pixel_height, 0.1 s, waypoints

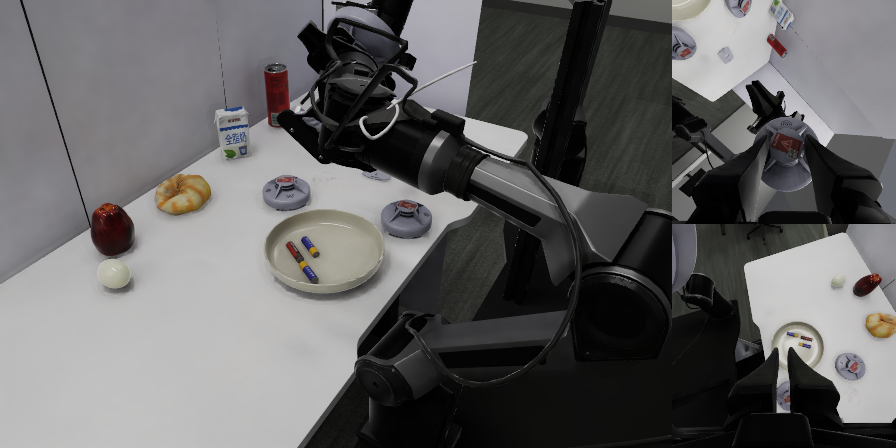R 26 359 776, -36 79 -50, -69 13 71, 9. L 16 256 663, 1 13 99, -71 -70 10, 44. Camera 651, 0 60 80, 100 1 0

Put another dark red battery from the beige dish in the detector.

R339152195545459499507 L350062395500500500477
